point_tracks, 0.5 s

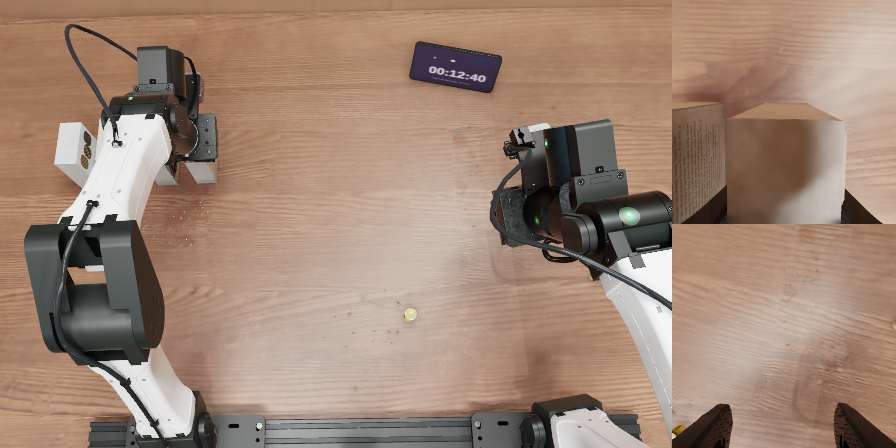R 235 -26 750, -10 -12 99, 97 -23 7, 49. L -225 -127 914, 0 -2 100, 100 -4 0, 36. Camera 905, -1 -32 -95
0: (558.9, 213.8, 0.632)
1: (489.6, 210.4, 0.748)
2: (539.0, 198.4, 0.753)
10: (174.7, 135.1, 0.794)
11: (213.4, 144.2, 0.914)
12: (178.3, 145.6, 0.914)

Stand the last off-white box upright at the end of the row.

0: (558.9, 213.8, 0.632)
1: (489.3, 210.4, 0.748)
2: (539.1, 198.3, 0.753)
10: (175.4, 138.4, 0.798)
11: (217.8, 147.3, 0.918)
12: (175.0, 149.1, 0.918)
